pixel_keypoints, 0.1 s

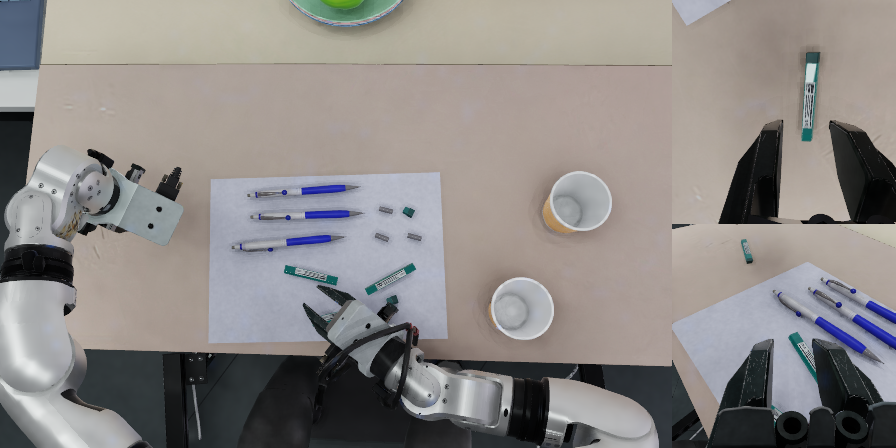R -21 90 798, -72 -51 47, 62 -78 11, 23. L -246 -14 837, 9 18 98, -41 90 -13, 27. Camera 864, -5 -18 -98

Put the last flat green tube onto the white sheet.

R555715508465645504489597505 L249448503277508503296452505
